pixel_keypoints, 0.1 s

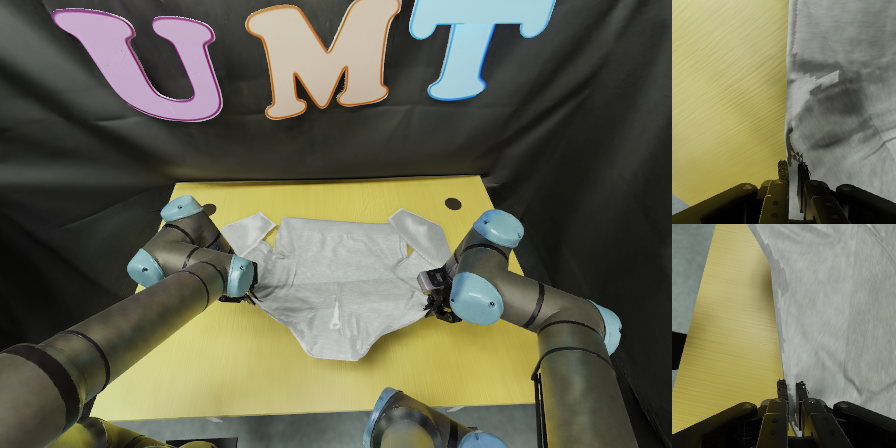R 229 209 772, -17 65 74, -25 -76 61, 9. L -223 199 849, 35 74 57, 54 -66 52, 9. Camera 901, 1 -61 -79

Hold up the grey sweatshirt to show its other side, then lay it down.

R614602503595644507592633500 L394575501420614500414623505
